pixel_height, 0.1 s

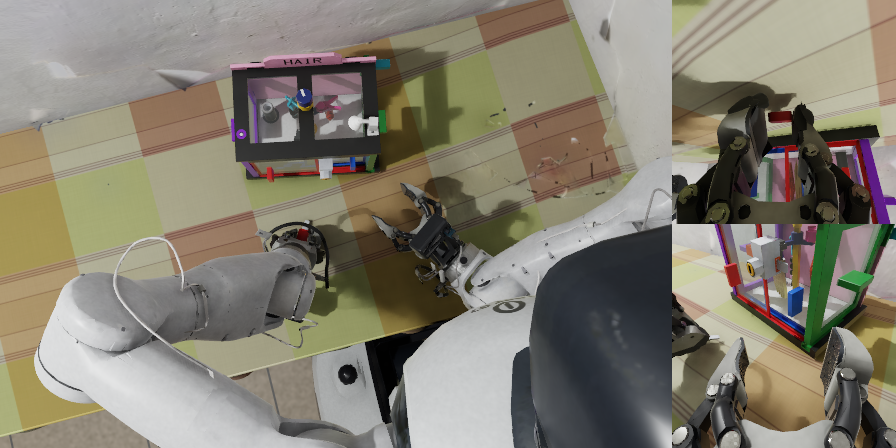R 86 1093 132, -75 3 66, 66 0 75, 70. L -72 1161 72, 9 93 36, -96 -2 28, 20. Camera 1185, -1 100 8, 100 1 0

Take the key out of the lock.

R389202092500500500499 L302238018500499500480
